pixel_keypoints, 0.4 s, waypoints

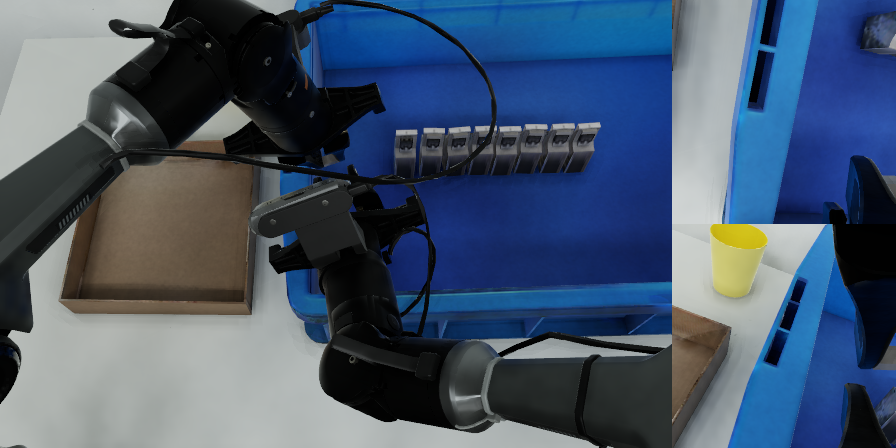R 2 -39 629, -9 -68 72, 92 -33 -19, 29. L -10 -72 627, 27 23 94, 93 -30 -20, 15. Camera 715, -6 -45 -89

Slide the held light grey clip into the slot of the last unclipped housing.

R512560506479440504519417506 L447317500505383500476398499
